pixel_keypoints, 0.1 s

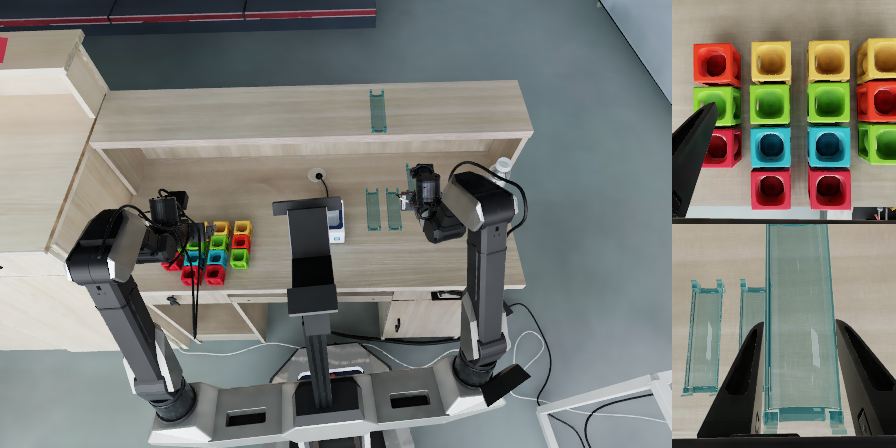R 223 -89 1146, 0 -40 91, 100 -1 -1, 40. L -380 8 1102, 1 -18 98, 100 -1 -1, 105. Camera 1108, -2 -50 -87

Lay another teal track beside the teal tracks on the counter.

R588483526572459523589458523 L341518500384504500334505500
